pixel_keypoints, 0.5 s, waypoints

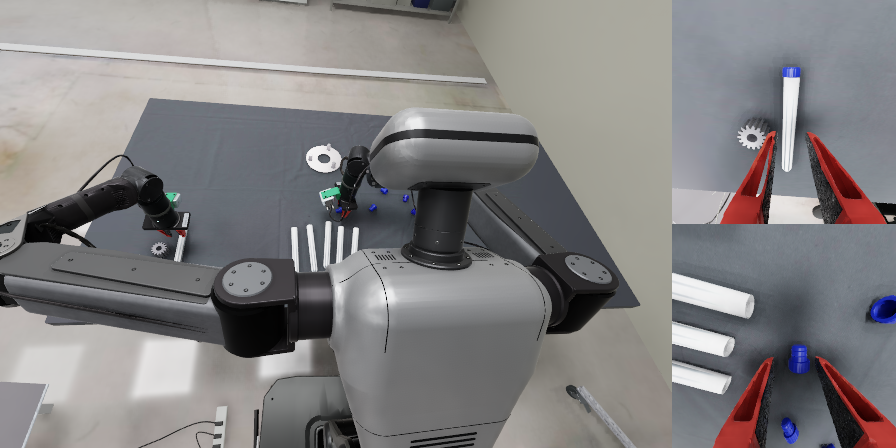R 24 -51 1008, -20 54 82, -25 -84 49, 43. L -460 32 838, -14 50 86, 99 -1 16, 30. Camera 850, 13 -51 -85

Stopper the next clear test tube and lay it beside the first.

R515444500509490499505464503 L332483509358516508337516507
